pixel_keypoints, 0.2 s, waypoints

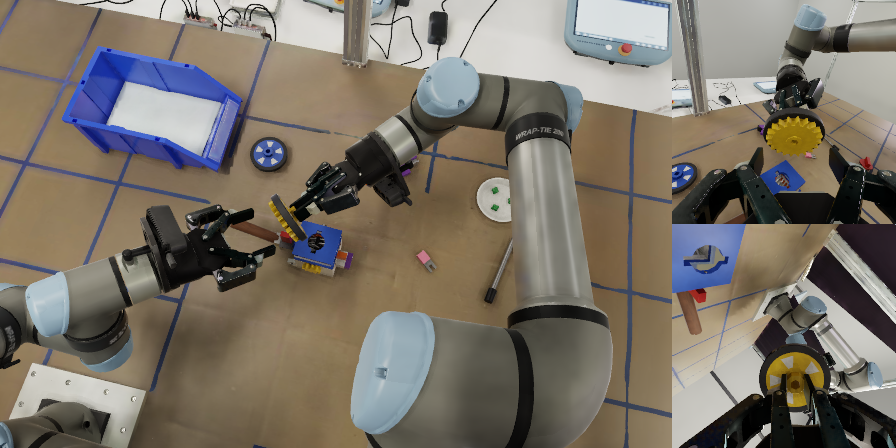R -59 -23 721, -81 58 -2, 34 46 -82, 22. L -119 11 706, 84 -32 45, 52 71 -47, 78. Camera 972, 0 -31 -95

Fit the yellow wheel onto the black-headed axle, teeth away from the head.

R523417500463475488466483513 L358544509446543500417474512
